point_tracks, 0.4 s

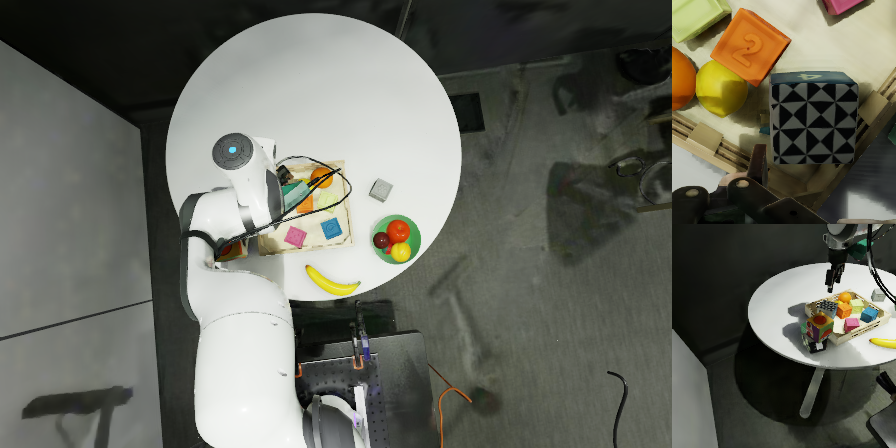R -177 -79 845, -2 13 99, -79 61 -9, 88. Camera 1020, 1 -10 -100
0: (262.0, 184.0, 0.726)
1: (287.5, 183.2, 0.850)
2: (255.7, 207.1, 0.840)

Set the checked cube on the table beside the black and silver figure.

0: (260.9, 179.0, 0.732)
1: (286.2, 177.4, 0.855)
2: (255.8, 202.3, 0.847)
